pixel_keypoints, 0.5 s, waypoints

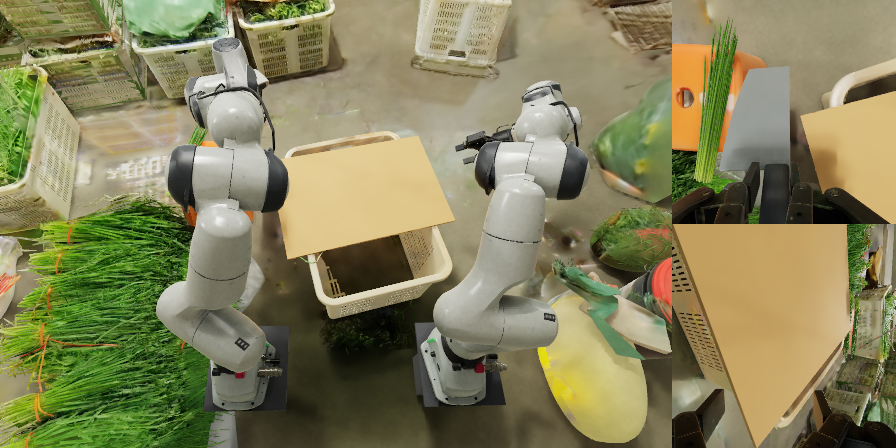R 429 -236 1337, -82 21 53, -56 -42 -71, 76. L -287 -307 1293, -2 41 91, 100 5 0, 29. Camera 1205, 0 -46 -89

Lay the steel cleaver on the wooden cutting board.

R660381500628408497619387503 L474344480479378484473379483
